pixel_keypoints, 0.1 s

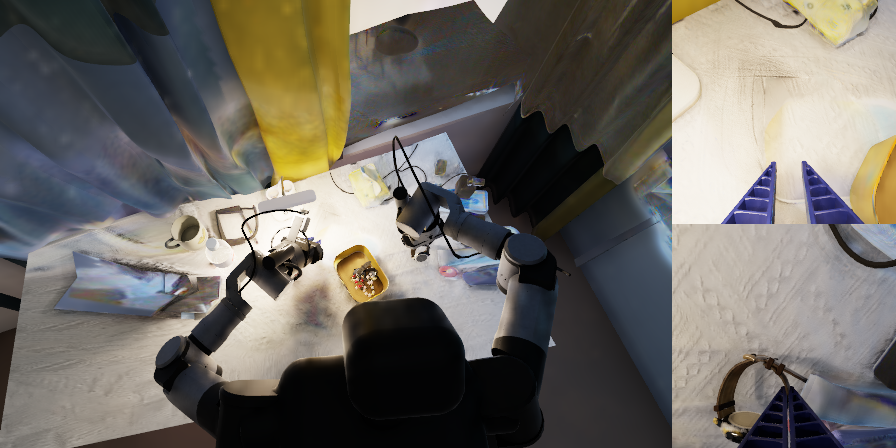R 266 56 1318, 20 28 94, 90 -43 -6, 4. L -58 46 1314, 40 -30 87, 90 29 -32, 22. Camera 1308, -1 -36 -93

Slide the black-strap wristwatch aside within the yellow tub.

R590513500587530500593527500 L465547491493534489479525493
